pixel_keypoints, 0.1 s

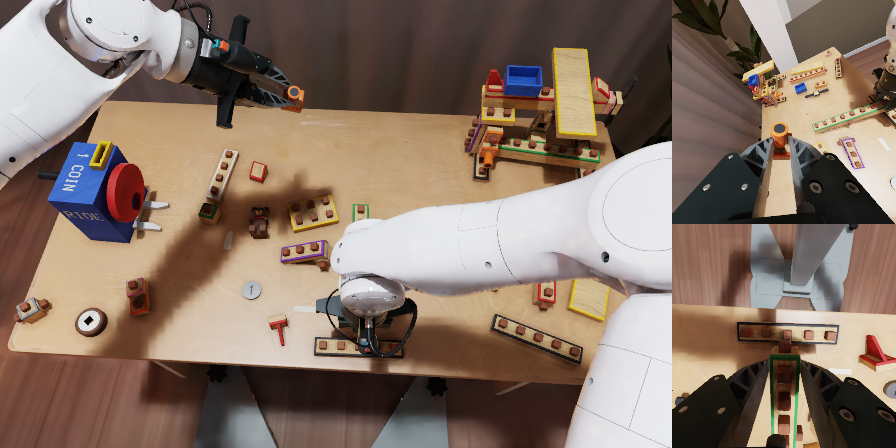R 45 173 774, 0 48 88, -100 -2 1, 31. L -72 -190 663, 74 14 66, -16 99 -3, 14. Camera 829, 0 -47 -88

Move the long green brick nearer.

R528622492530654494518654494 L377263500451318500452298500
